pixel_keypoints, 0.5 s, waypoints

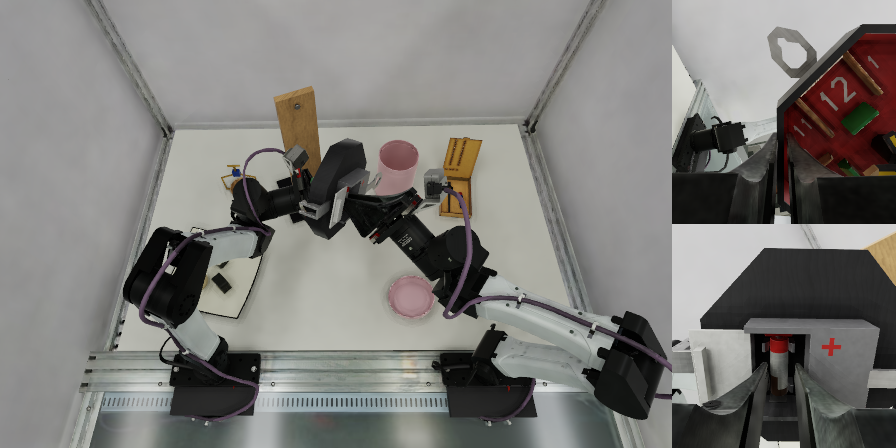R 28 -42 699, -68 -74 3, 43 -36 83, 19. L 14 -42 812, 97 -23 -10, -18 -37 -91, 5. Camera 970, -3 -49 -87

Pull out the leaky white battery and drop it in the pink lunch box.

R559540505509467503516459497 L451490500506466503508472497
